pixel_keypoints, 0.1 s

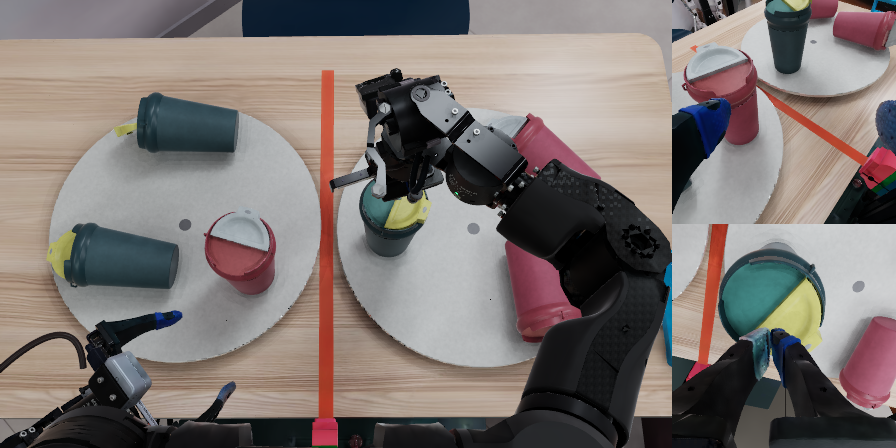R 74 -41 828, 0 31 95, 94 -31 10, 0. L -142 136 746, 75 -49 44, 63 73 -27, 91. Camera 964, -1 -34 -94

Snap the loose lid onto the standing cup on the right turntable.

R568396516551459514566452514
